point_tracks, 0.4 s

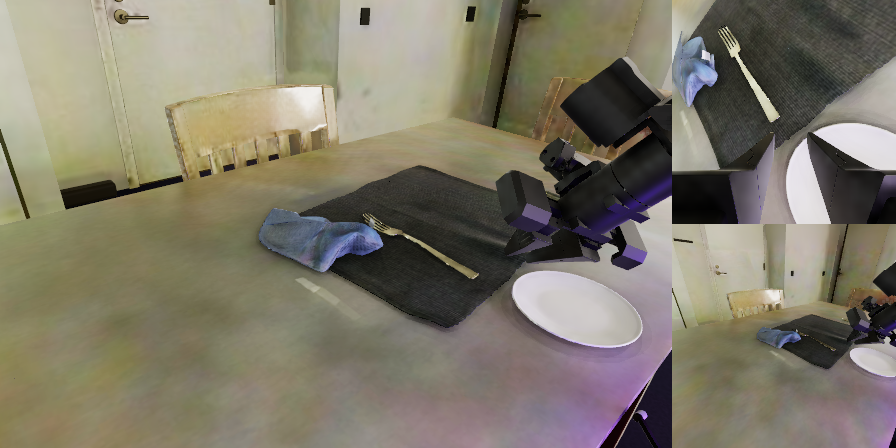R 230 35 533, -43 52 74, 90 30 31, 30. Camera 331, 3 -88 -47
0: (611.3, 197.3, 0.445)
1: (507.7, 247.0, 0.526)
2: (539.0, 258.4, 0.541)

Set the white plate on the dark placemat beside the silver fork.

0: (639.8, 205.3, 0.432)
1: (527.2, 251.5, 0.514)
2: (558.7, 267.4, 0.526)
